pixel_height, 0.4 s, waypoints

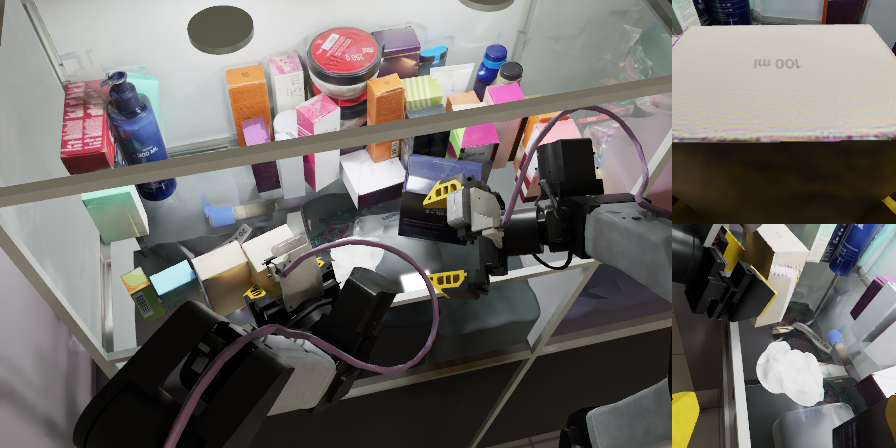R 125 686 439, -91 39 14, 3 -28 96, 94. L -73 754 417, -46 40 79, 87 0 50, 63. Camera 820, 0 83 56, 100 0 0

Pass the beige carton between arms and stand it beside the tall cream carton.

R433240135500500500501 L283280067500500499529
